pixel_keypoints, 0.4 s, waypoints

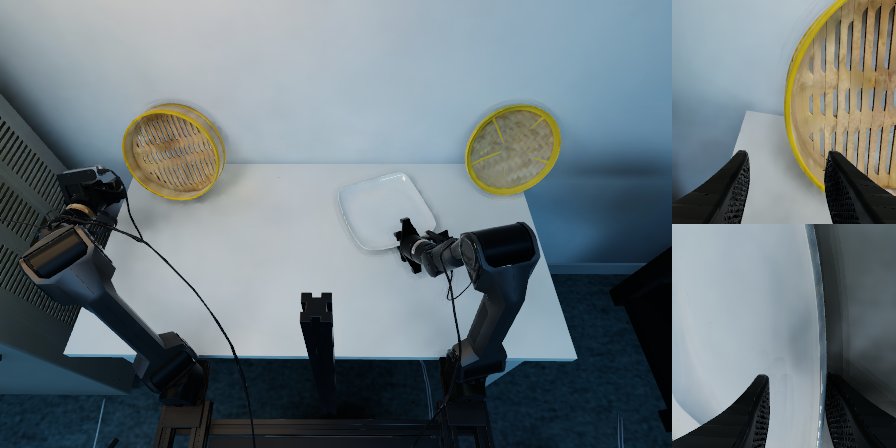R 174 43 1047, -22 -15 96, 25 95 21, 31. L -573 -103 975, -3 -58 82, 99 -14 -6, 41. Camera 920, -1 -55 -83

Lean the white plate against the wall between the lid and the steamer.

R583542503563521505565532500 L250478500287437500262442500
